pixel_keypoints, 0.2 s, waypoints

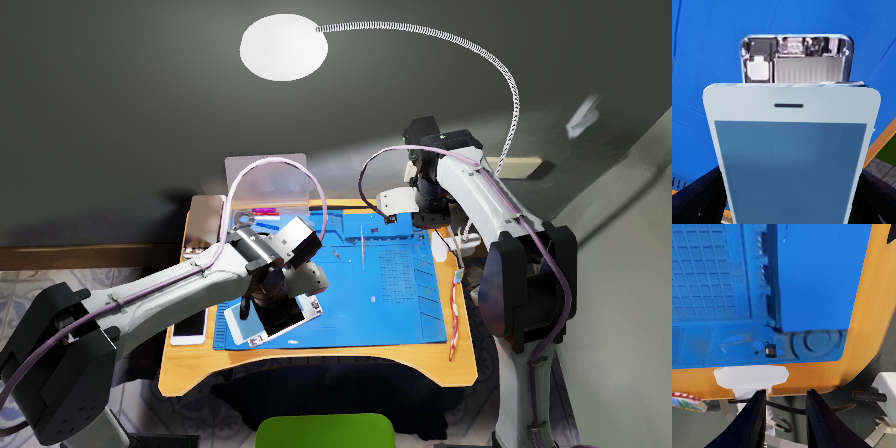R 180 -8 870, 7 41 91, -4 -91 42, 23. L -110 149 793, 0 42 91, 45 81 -37, 71. Camera 834, 0 -47 -88

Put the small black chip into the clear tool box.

R594458511589515506587492505 L431593500448654500430593498
